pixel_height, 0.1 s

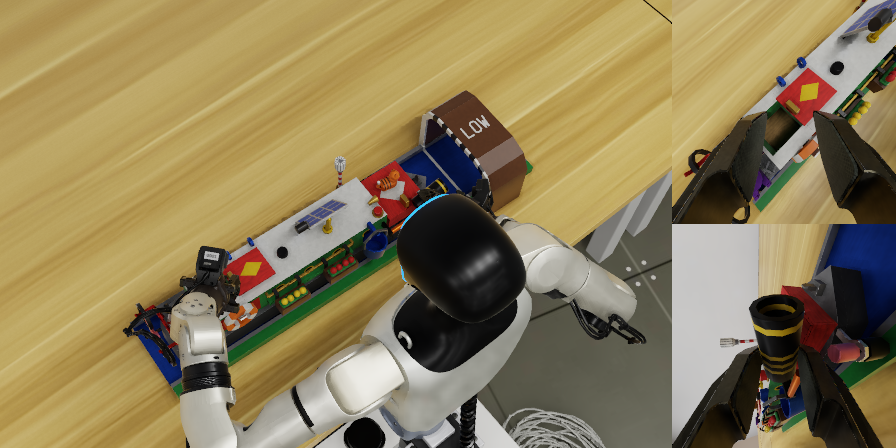R 146 1451 815, -73 30 61, 30 95 -10, 26. L -170 1380 642, 12 70 70, 98 0 -17, 35. Camera 1554, 0 88 47, 100 0 0

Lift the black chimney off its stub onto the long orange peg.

R428203093496502505490 L222278173500500500501
